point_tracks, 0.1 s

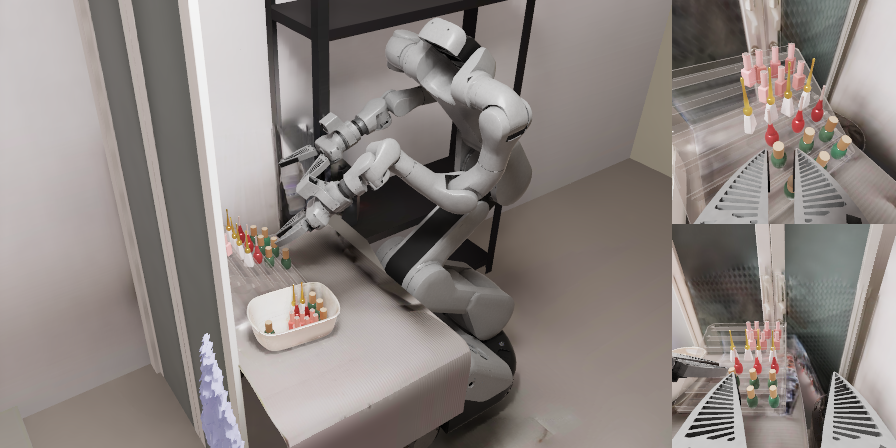R -131 -156 2085, -79 57 -22, -53 -46 71, 119. L -156 40 1956, -74 55 39, 1 -57 82, 32. Camera 1272, 0 -83 -56
0: (324.1, 150.9, 2.112)
1: (304.3, 182.2, 2.036)
2: (281.8, 163.6, 2.135)
10: (311.9, 214.7, 1.910)
11: (281.8, 232.8, 1.977)
12: (280.4, 243.5, 1.935)

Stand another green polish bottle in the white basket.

10: (306.8, 218.9, 1.913)
11: (278.0, 237.8, 1.983)
12: (276.6, 248.7, 1.939)
